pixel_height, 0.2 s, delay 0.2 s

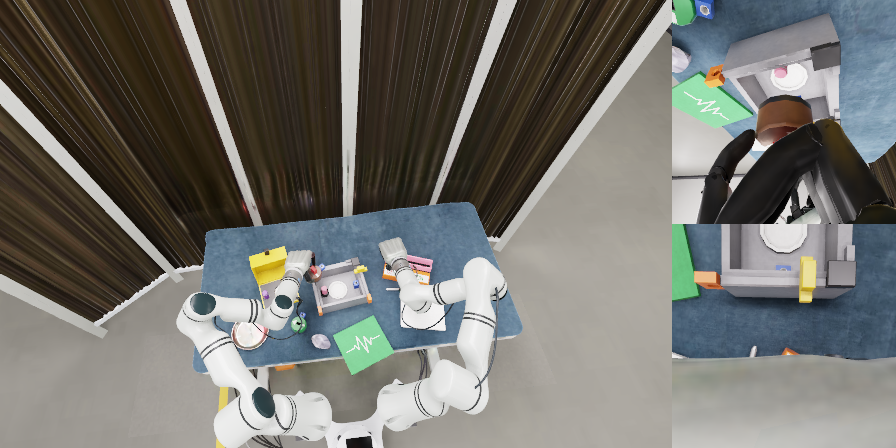R 153 1148 587, -29 96 -5, -26 -2 97, 21, tips -17 98 107, -35 117 133, -30 86 77, -42 85 60, -61 80 54. L -111 1114 536, 51 86 -3, 5 0 100, 55, tips 13 87 122, 34 132 144, 31 83 84, 45 84 68, 61 80 58. Camera 1296, -2 83 55, 100 3 0

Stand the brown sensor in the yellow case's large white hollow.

R386263149500500500507t500500499i500499500 L298272186500483500485t500499501i500500500l500500500
